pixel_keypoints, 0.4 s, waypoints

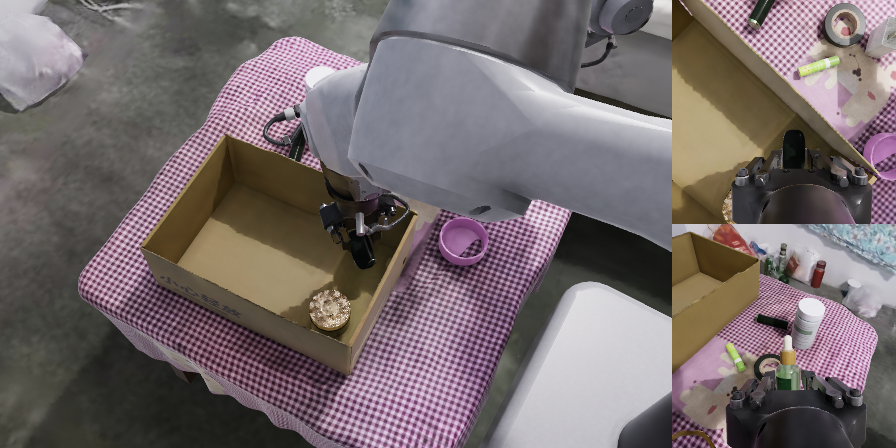R 118 -183 1002, -72 33 61, -6 -91 42, 30. L 33 28 935, 6 45 89, 95 -29 8, 29. Camera 869, 0 -51 -86

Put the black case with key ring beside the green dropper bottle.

R682301507599349488599318483 L521469500537525499512537501
